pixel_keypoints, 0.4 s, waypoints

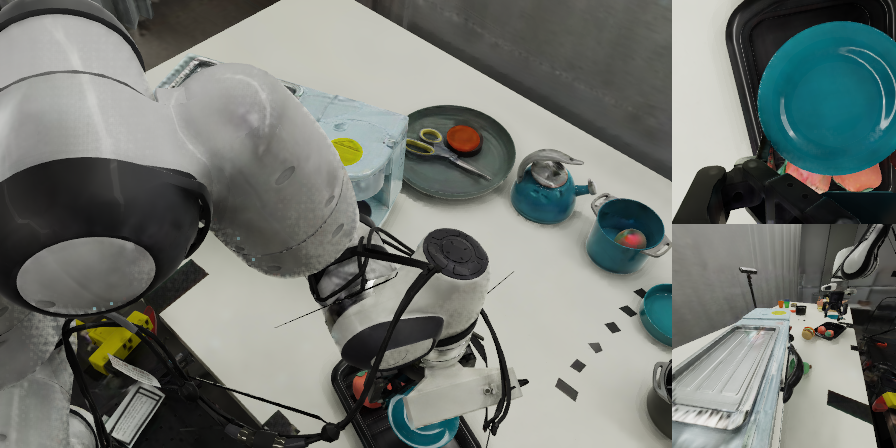R 110 244 942, -4 63 78, -96 20 -21, 86. Camera 982, 0 -63 -78

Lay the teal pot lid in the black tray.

R578728540596764537542802534
